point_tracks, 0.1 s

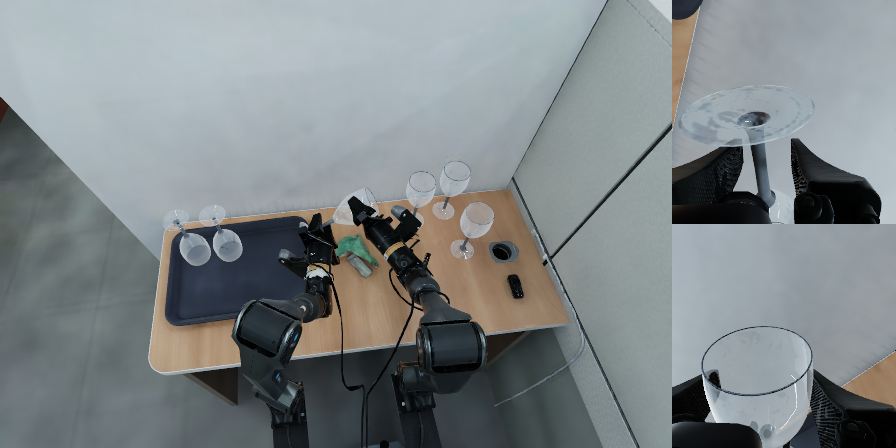R 62 -41 980, -48 -70 52, 46 30 83, 75. L -38 -2 1020, 3 -82 57, -50 -50 -70, 41. Camera 1047, -3 -54 -84
0: (388.5, 242.9, 0.917)
1: (353.0, 200.2, 0.940)
2: (369.0, 213.5, 1.020)
10: (318.7, 264.8, 0.952)
11: (314.6, 217.0, 0.999)
12: (327.2, 229.1, 1.042)

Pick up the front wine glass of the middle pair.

0: (388.5, 242.9, 0.917)
1: (354.0, 201.0, 0.945)
2: (368.2, 212.8, 1.015)
10: (318.9, 263.9, 0.955)
11: (314.9, 216.4, 1.002)
12: (327.5, 228.5, 1.045)
